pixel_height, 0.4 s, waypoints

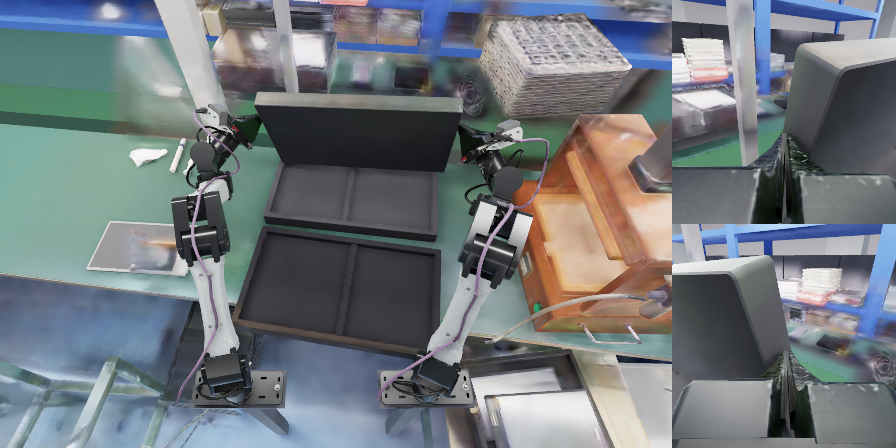R 303 658 733, -40 -42 82, 90 -2 43, 0. L -218 685 818, 62 -39 68, 73 -3 -68, 0. Camera 945, -1 83 56, 100 2 0

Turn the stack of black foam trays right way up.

R453153242477494501500 L261135243485506508500
